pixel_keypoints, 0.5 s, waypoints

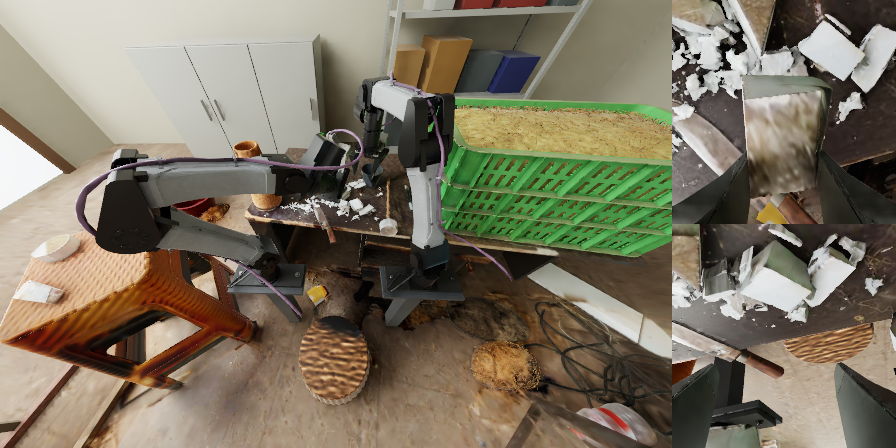R 101 -185 683, 1 69 72, 88 34 -33, 63. L -1 -101 608, 35 -21 91, 90 35 -27, 34. Camera 547, -3 -65 -76

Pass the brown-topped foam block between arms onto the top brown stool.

R574362345550403401579410408 L450392379466397425451397398
